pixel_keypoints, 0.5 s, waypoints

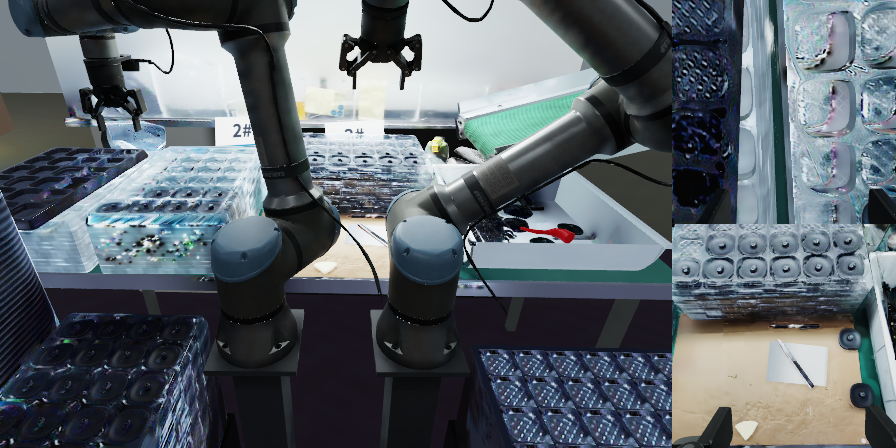R 82 -270 792, 2 54 84, 100 2 -3, 87. L -547 -236 1022, 0 87 48, 100 3 -5, 88. Camera 560, 0 -88 -48

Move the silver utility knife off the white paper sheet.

L177304490214379487176377494
